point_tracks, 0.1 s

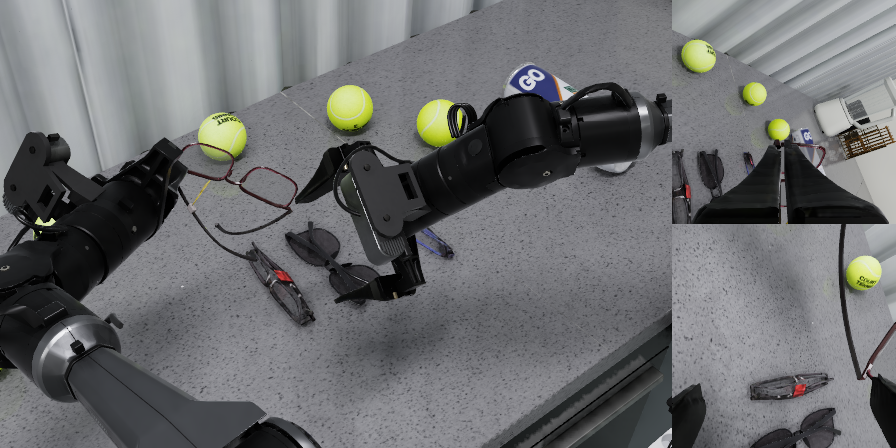R -6 20 814, -70 40 59, -35 -92 21, 100. L -155 -48 777, 29 -46 84, 54 -64 -54, 2. Camera 724, 0 -74 -67
0: (424.3, 192.9, 0.742)
1: (351.8, 302.1, 0.801)
2: (309.4, 188.8, 0.826)
10: (100.3, 232.9, 0.676)
11: (173.9, 164.3, 0.771)
12: (163.5, 180.4, 0.783)

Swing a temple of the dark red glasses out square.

0: (397.0, 186.4, 0.732)
1: (317.4, 295.2, 0.786)
2: (277.0, 178.2, 0.807)
10: (100.3, 232.8, 0.676)
11: (173.3, 165.0, 0.771)
12: (163.9, 179.5, 0.782)
